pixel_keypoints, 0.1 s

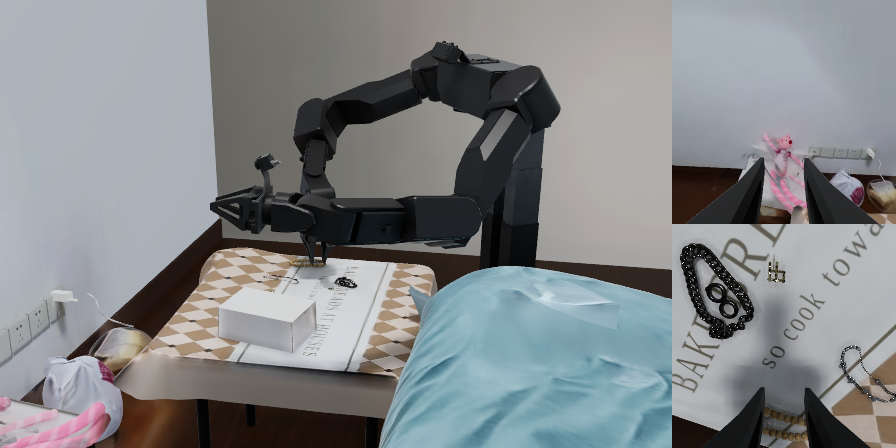R -47 90 2030, -2 94 35, -93 10 -34, 29. L -218 -37 1480, -98 -11 15, 18 -34 92, 29. Camera 832, 0 -94 -34

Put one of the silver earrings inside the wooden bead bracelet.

R490496485500560486479564485 L446481500388463502379478498
